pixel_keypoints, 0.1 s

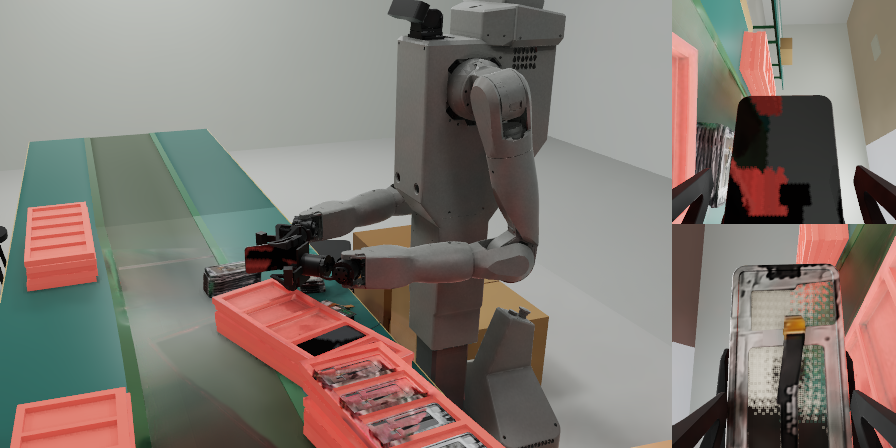R -151 82 1916, -28 33 -90, 2 94 34, 76. L -165 95 1874, -92 -10 37, -2 -95 -31, 89. Camera 943, 0 -94 -34

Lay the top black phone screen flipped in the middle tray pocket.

R459522500444523501445566499 L477561502435525502437581502
